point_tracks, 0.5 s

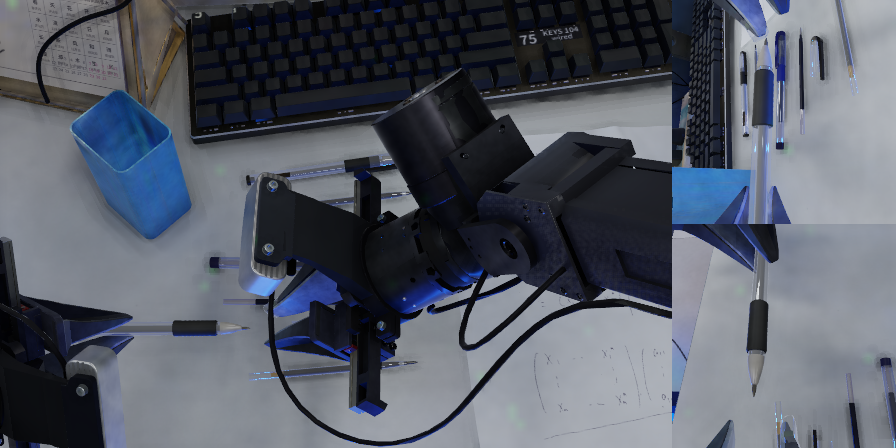R -35 69 689, -74 39 56, 3 -81 59, 23. L -152 73 689, 69 -25 68, 2 94 33, 10. Camera 715, -6 -52 -85
0: (422.0, 260.2, 0.622)
1: (282.6, 351.9, 0.676)
2: (286.0, 298.0, 0.701)
10: (-53.7, 395.5, 0.607)
11: (115.8, 351.1, 0.694)
12: (111.8, 311.3, 0.684)

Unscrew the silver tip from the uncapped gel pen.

0: (413.9, 256.3, 0.609)
1: (273.2, 349.8, 0.664)
2: (277.7, 296.3, 0.689)
10: (-53.5, 395.7, 0.607)
11: (115.0, 344.6, 0.692)
12: (112.3, 317.9, 0.686)
